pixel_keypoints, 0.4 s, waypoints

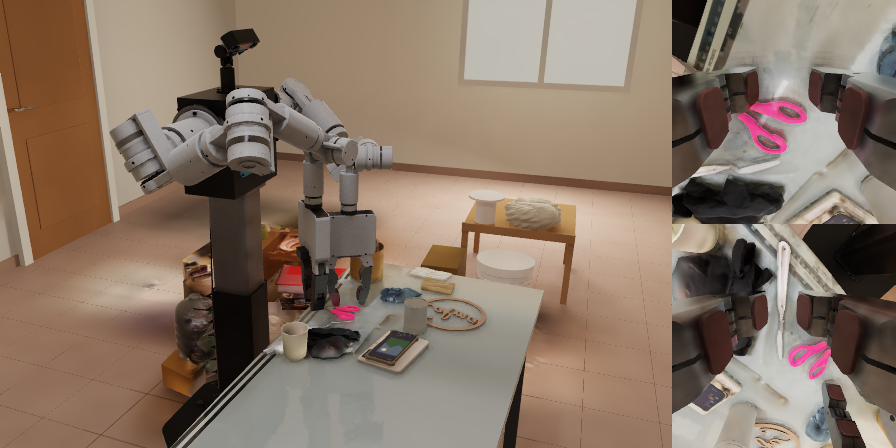R -61 219 1776, -1 94 35, -31 -33 89, 41. L 36 231 1937, -1 93 37, 99 -4 11, 67. Camera 895, 0 -94 -34

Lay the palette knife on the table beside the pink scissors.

R478559500481624502475612498 L512560502524614502496614502
